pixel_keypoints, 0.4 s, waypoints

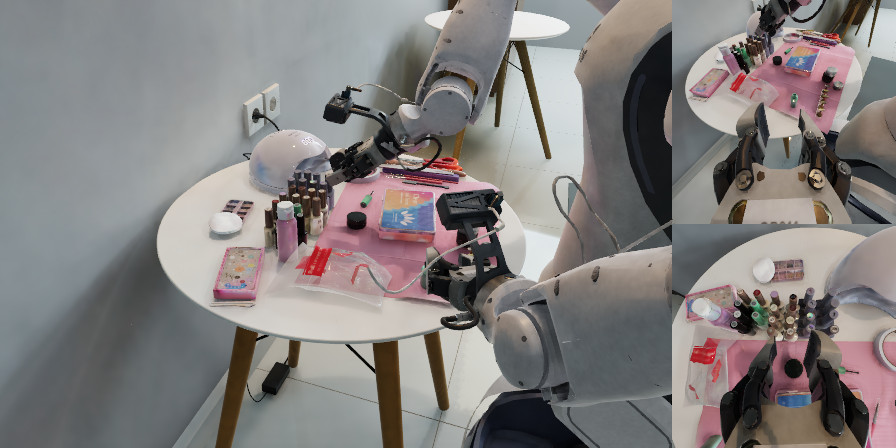R -4 -88 1025, -77 43 48, 24 -49 84, 37. L 148 53 754, -24 -25 94, 97 -12 22, 42. Camera 554, 1 -86 -51

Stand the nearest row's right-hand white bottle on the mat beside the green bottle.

R541408522487461527493446515 L653608500631554501586563499
